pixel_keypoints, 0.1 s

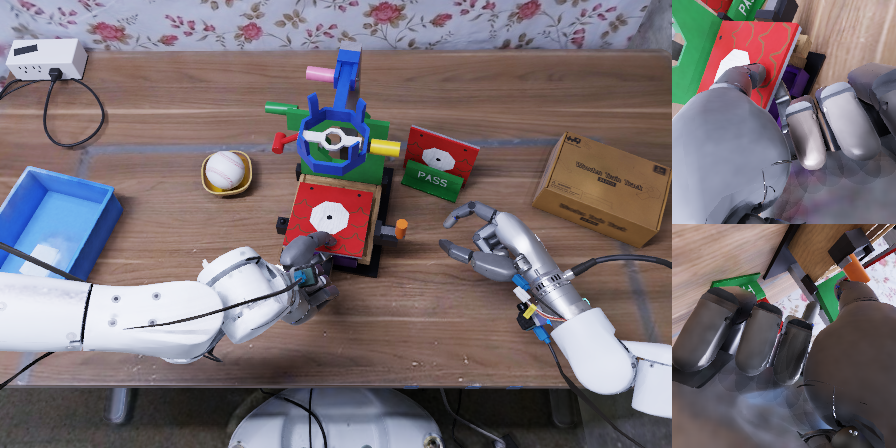R 173 15 816, -86 -3 52, -32 81 -49, 22, tips -45 -145 233, -43 -175 233, -19 -143 134, -1 -140 129, 18 -149 122. L -7 31 813, 71 -47 52, -5 71 70, 5, tips -52 158 220, -52 171 222, -29 149 127, -8 150 123, 8 157 114. Camera 863, -1 -46 -89

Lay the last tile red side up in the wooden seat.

R689520500612497501607533498t500500500i500500500m500500500 L439588517497532510498519514t500500500i500500500
